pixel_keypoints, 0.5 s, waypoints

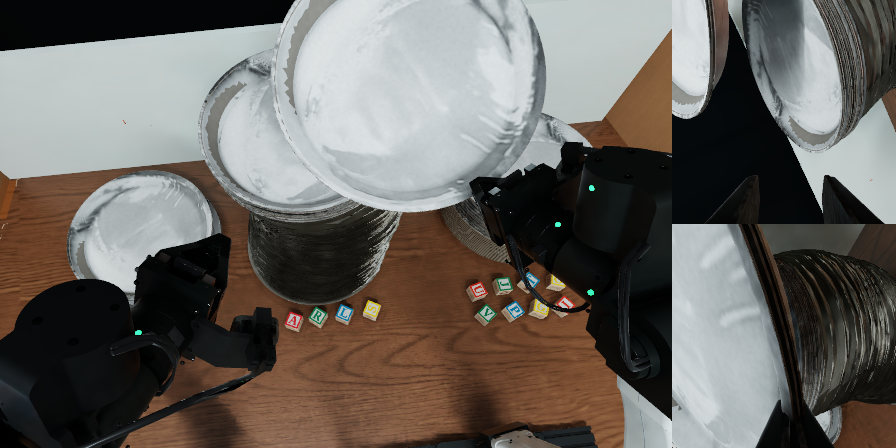R 167 -43 484, -33 -49 81, 45 68 59, 4. L -123 31 432, 26 -57 78, -36 69 63, 31. Camera 912, -2 -46 -89

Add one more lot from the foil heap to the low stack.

R821494561742425577741447564 L308684493375569497383516489
